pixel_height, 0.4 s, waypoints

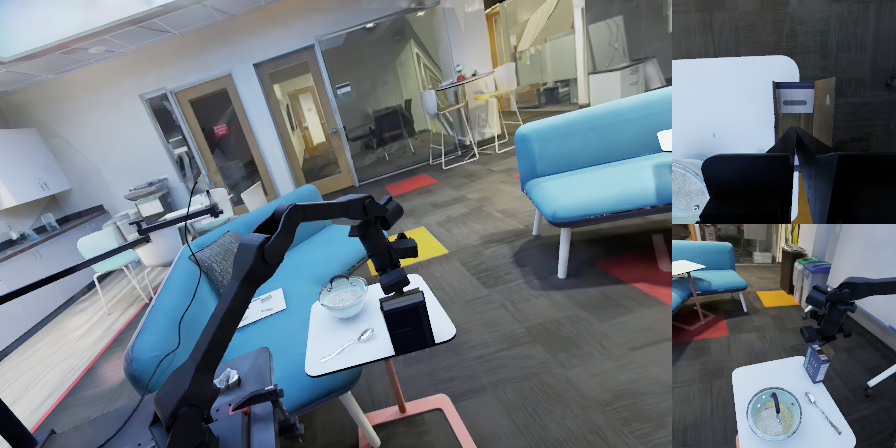R 27 456 702, 19 98 1, 4 0 -100, 0. Camera 623, -10 33 94, 96 29 0

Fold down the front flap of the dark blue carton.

R395288172500500500500
